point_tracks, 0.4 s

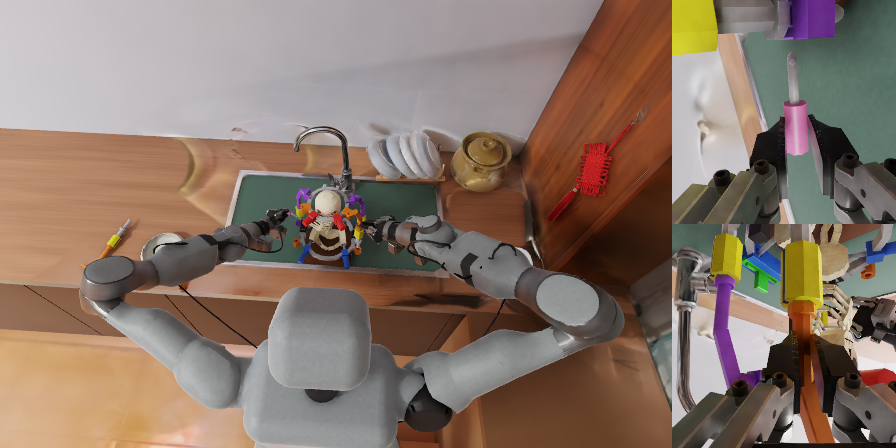R 77 2 1196, -59 -14 80, -68 61 -40, 12. L -178 -40 1411, 42 -36 83, -25 84 48, 14. Camera 1227, 0 -55 -84
0: (389.0, 230.7, 1.100)
1: (365.0, 221.5, 1.203)
2: (357.9, 228.1, 1.190)
10: (267.1, 224.7, 1.311)
11: (285.3, 216.8, 1.419)
12: (287.1, 208.6, 1.403)

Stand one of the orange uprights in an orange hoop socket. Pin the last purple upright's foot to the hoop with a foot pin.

0: (388.3, 235.8, 1.121)
1: (363.4, 227.6, 1.221)
2: (359.1, 231.6, 1.213)
10: (267.6, 225.4, 1.310)
11: (286.3, 215.8, 1.415)
12: (287.4, 211.0, 1.405)
